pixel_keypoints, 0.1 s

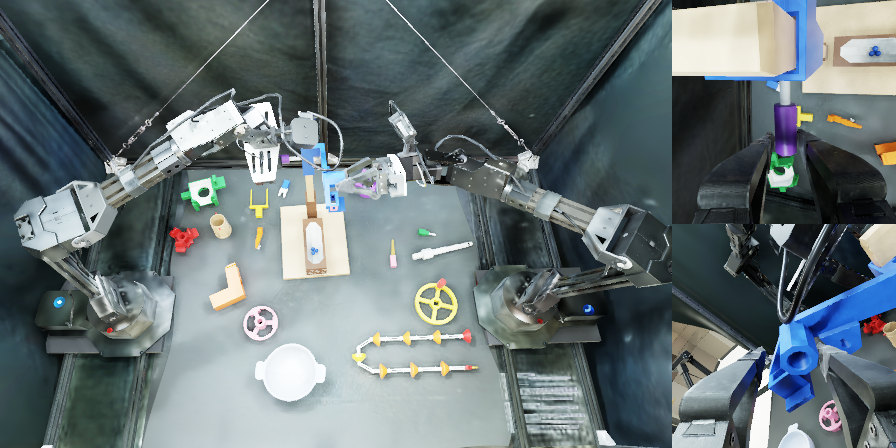R 8 -79 781, -99 9 -4, -7 -35 93, 38. L -128 -138 891, 18 14 97, 8 98 -16, 16. Camera 1043, 2 -43 -90

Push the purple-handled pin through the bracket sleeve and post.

R567428506505445507502431513 L419374500440410501439395499
